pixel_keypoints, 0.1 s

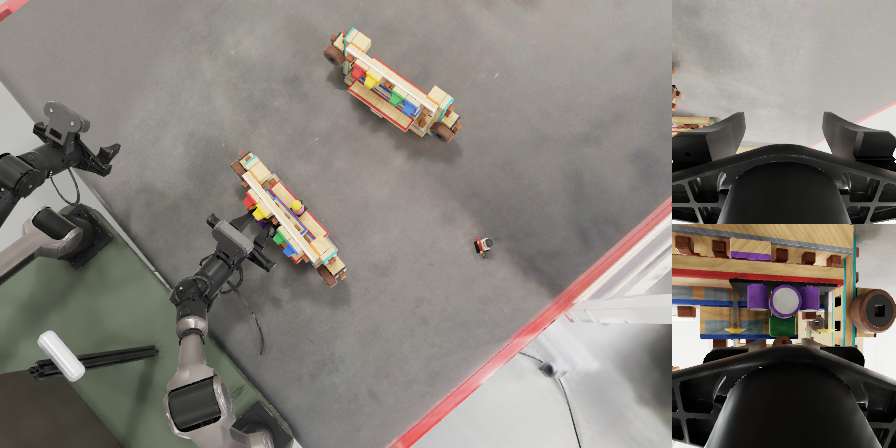R -149 -12 1375, 57 -69 44, -80 -60 9, 33. L -475 -169 1321, 32 -40 86, -85 -53 7, 84. Camera 1498, 0 -14 -99

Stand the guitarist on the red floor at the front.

R389559497438509497415483497 L221401500241353500282392500
